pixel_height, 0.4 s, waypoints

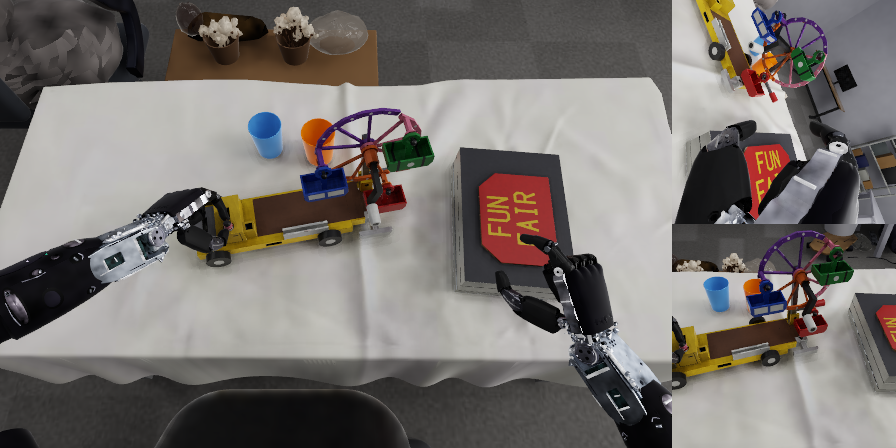R 246 581 214, -59 23 77, 29 -83 47, 56, tips 29 1 146, 17 79 143, 2 26 75, -14 30 76, -32 34 79. L -185 692 313, 54 83 15, -5 -15 99, 15, tips -16 30 138, -5 69 135, 6 33 70, 22 35 69, 39 39 69. Camera 772, 0 91 42, 100 0 0

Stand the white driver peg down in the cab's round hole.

R501261179511500487498t500500500i500500500m500500500 L218224095500500500507t500500500i500500500
